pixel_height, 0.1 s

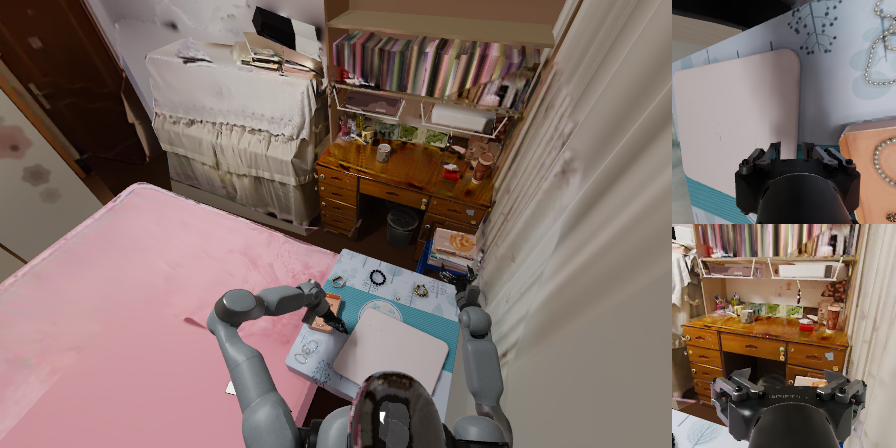R 476 1051 688, 11 24 96, 99 0 -11, 102. L -4 1271 481, 47 86 -19, -74 50 45, 31. Camera 1332, -2 75 66, 100 3 0

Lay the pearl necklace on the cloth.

R455263281500500500500 L338333085509500503493
